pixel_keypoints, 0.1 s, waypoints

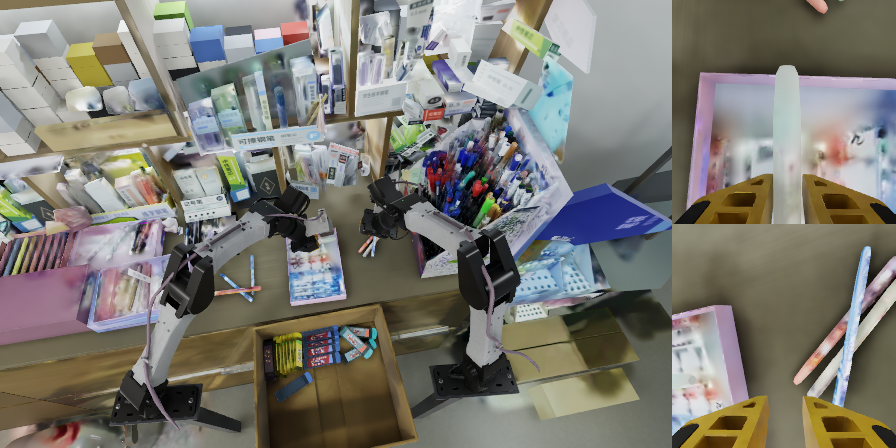R 98 18 1056, -30 23 92, 94 21 26, 16. L -63 55 1084, 51 36 78, 18 85 -50, 13. Camera 997, -1 -55 -83

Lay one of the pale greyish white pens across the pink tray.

R554498508531508509544514509 L458506498482532499482523493
